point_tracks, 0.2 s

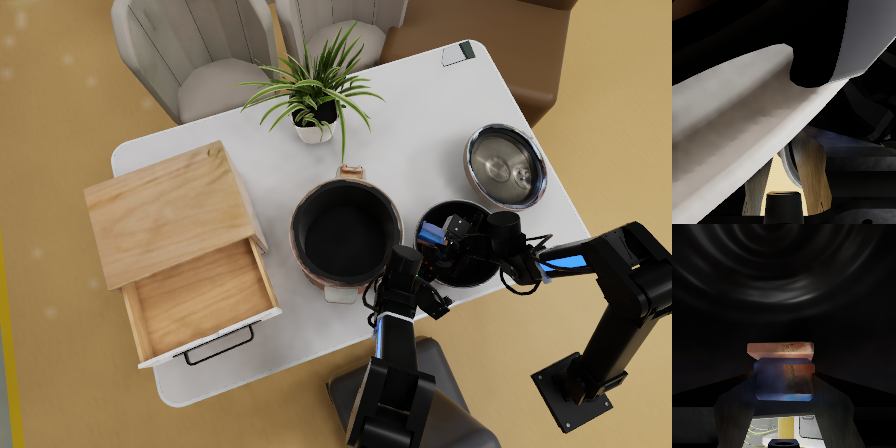R 262 36 972, -66 -16 74, -49 83 -26, 35. L 217 109 925, 56 -14 82, 59 -63 -51, 11. Camera 1064, 0 -28 -96
0: (483.6, 247.7, 0.883)
1: (443.6, 229.0, 0.979)
2: (434.6, 247.2, 0.965)
10: (405.4, 282.1, 0.827)
11: (430.3, 265.5, 0.918)
12: (421.3, 272.7, 0.933)

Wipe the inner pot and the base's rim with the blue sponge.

0: (485.5, 247.4, 0.883)
1: (451.9, 224.5, 0.980)
2: (446.1, 229.0, 0.976)
10: (406.5, 282.1, 0.827)
11: (430.0, 267.2, 0.920)
12: (424.1, 271.9, 0.930)
